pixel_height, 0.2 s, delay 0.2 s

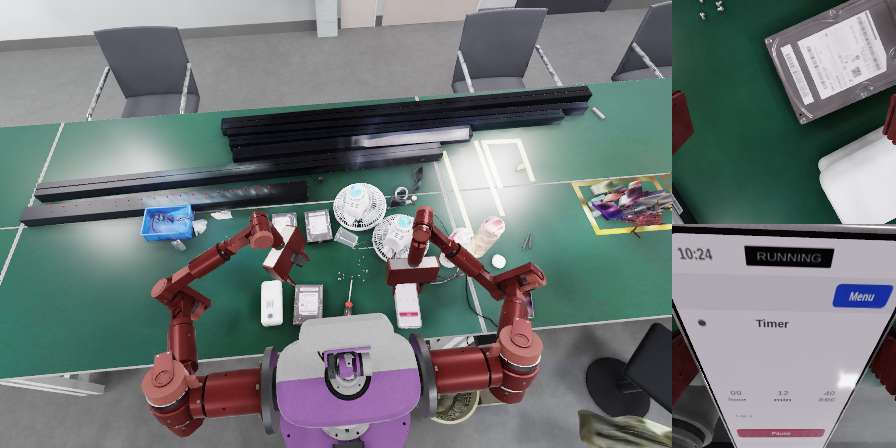R 225 1202 427, -2 97 -22, 100 4 8, 81. L -144 1161 486, 30 94 -14, -40 -1 -92, 92. Camera 1300, -1 87 50, 100 1 0

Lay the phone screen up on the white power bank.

R386283103499553499459 L314266158501445499500
